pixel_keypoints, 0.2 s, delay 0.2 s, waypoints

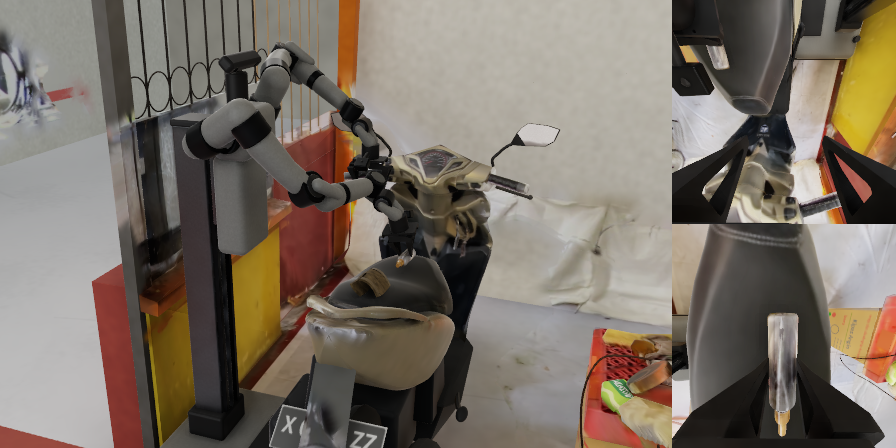R 214 91 2089, 24 86 44, 93 -7 -36, 31. L 110 -126 2194, 1 94 34, -94 -11 32, 89. Camera 1093, 0 -94 -34

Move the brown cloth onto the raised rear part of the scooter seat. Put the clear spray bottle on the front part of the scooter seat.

R561496501566546499572545504 L534388500516440501551445500
